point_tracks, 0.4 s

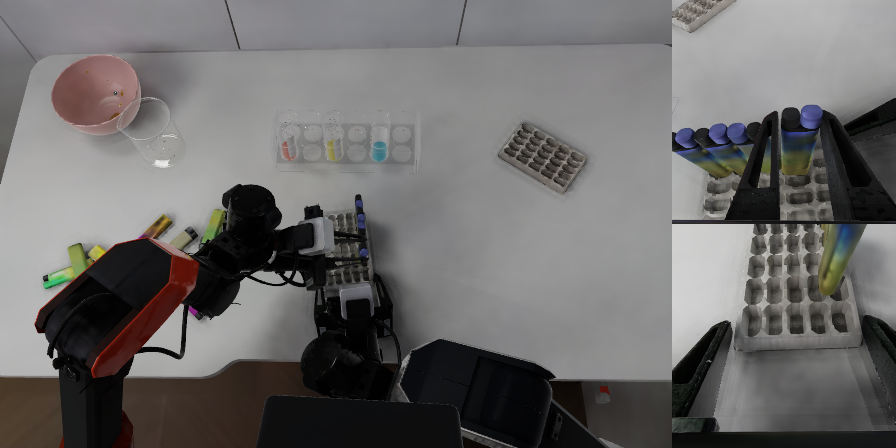R 20 92 891, -10 -71 70, 99 -12 2, 77. L 33 38 839, 96 1 26, 6 97 -24, 22. Camera 868, -4 -40 -92
0: (358.7, 352.7, 0.806)
1: (317.0, 288.5, 0.890)
2: (380.9, 280.8, 0.891)
10: (275.7, 251.0, 0.807)
11: (360.1, 264.9, 0.834)
12: (358.1, 236.1, 0.844)

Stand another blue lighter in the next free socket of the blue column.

0: (359.3, 353.0, 0.807)
1: (321.5, 289.1, 0.892)
2: (377.7, 281.8, 0.892)
10: (279.3, 250.9, 0.813)
11: (362.3, 258.0, 0.843)
12: (361.4, 244.4, 0.848)
